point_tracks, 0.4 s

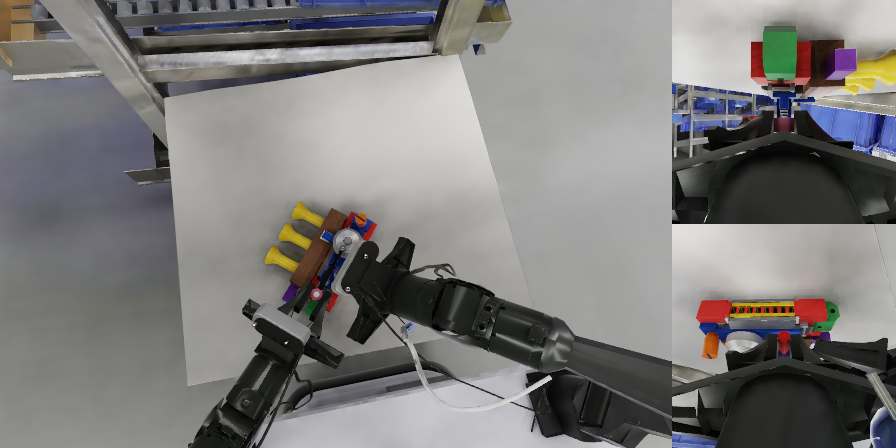R 28 88 665, -52 -5 86, -49 83 -25, 12. L -31 112 667, 46 -67 59, -87 -47 15, 18. Camera 750, 1 -27 -96
0: (404.9, 295.7, 0.562)
1: (359.1, 271.8, 0.669)
2: (349.1, 290.0, 0.661)
10: (274.1, 362.4, 0.596)
11: (305.6, 290.2, 0.670)
12: (326.6, 302.1, 0.664)

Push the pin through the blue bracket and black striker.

0: (399.9, 292.5, 0.562)
1: (353.3, 272.2, 0.667)
2: (347.0, 283.4, 0.663)
10: (274.1, 362.4, 0.596)
11: (310.5, 293.0, 0.668)
12: (321.7, 299.3, 0.665)
